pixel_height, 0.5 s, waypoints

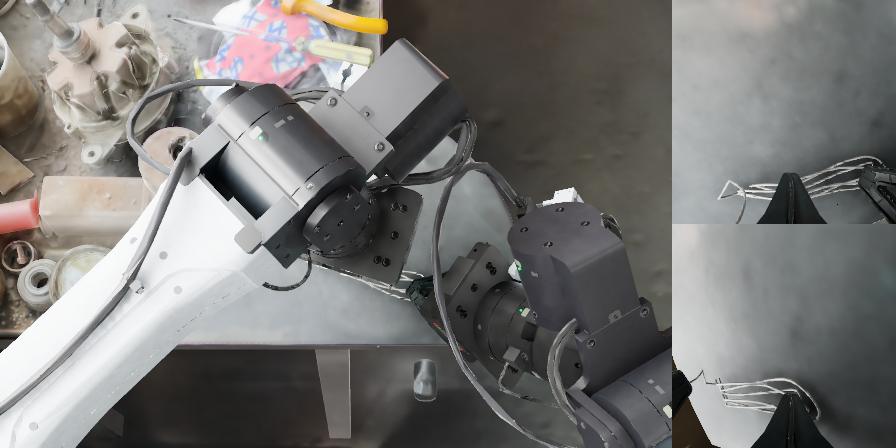R 57 684 216, -58 67 47, 57 74 -36, 0. L 4 649 250, 14 96 23, 94 -6 -34, 0. Camera 897, -2 93 37, 100 2 0

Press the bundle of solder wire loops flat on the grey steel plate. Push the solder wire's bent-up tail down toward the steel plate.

R433305185491501492500 L354254244489488500500
